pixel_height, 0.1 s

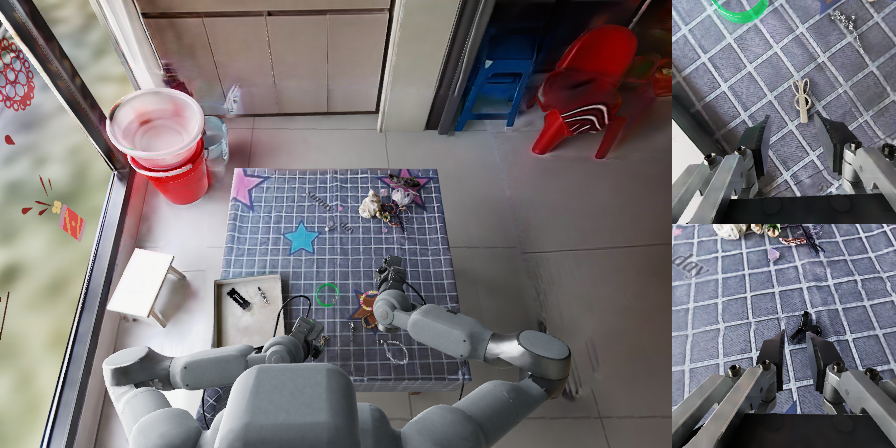R 204 1228 551, 14 71 69, 98 0 -20, 21. L -38 1233 303, 19 93 32, 85 0 -52, 37. Camera 1291, 2 87 50, 100 -2 0

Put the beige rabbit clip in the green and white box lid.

R390265063500500500499 L316342056499501500499
